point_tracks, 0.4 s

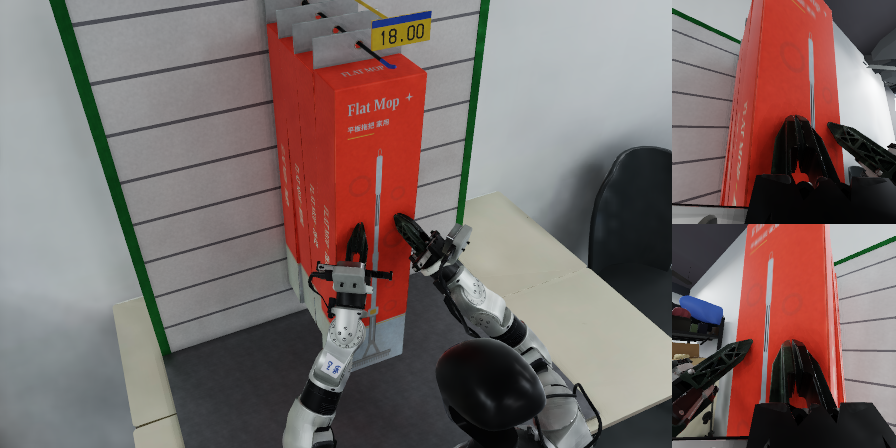R 109 -8 1014, -66 -75 -8, 53 -54 65, 0. L 40 9 988, 12 -98 17, 98 10 -15, 0. Camera 1104, -3 -79 -61
0: (445.3, 271.1, 1.023)
1: (397.2, 222.2, 1.007)
2: (402.7, 215.9, 1.020)
10: (351.3, 301.3, 0.968)
11: (365.9, 230.0, 0.987)
12: (354.0, 228.8, 0.990)

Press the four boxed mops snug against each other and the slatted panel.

0: (442.5, 272.6, 1.038)
1: (393.6, 224.7, 1.033)
2: (399.4, 218.9, 1.046)
10: (350.0, 302.8, 0.981)
11: (362.4, 232.9, 1.009)
12: (350.7, 232.1, 1.011)
